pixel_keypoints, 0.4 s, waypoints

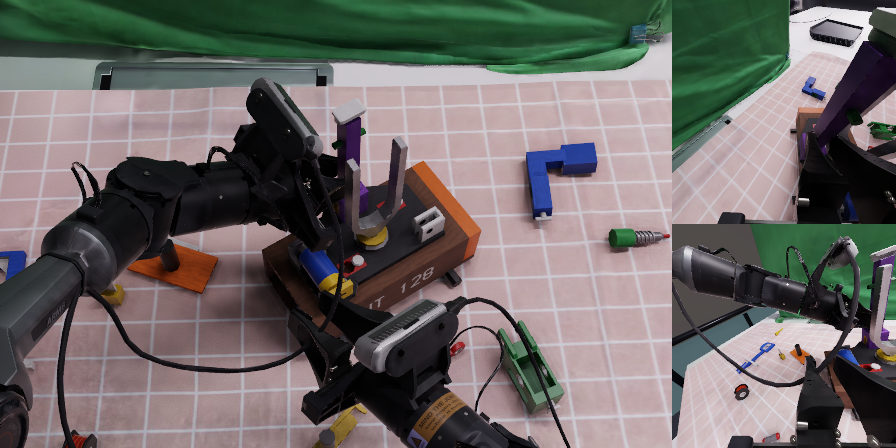R -18 80 767, -69 -55 47, 71 -39 59, 31. L 3 -47 852, 73 -15 66, 53 73 -42, 16. Camera 861, 0 -49 -87

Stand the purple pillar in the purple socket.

R579768500456658498502615502 L405452501517455498490402504
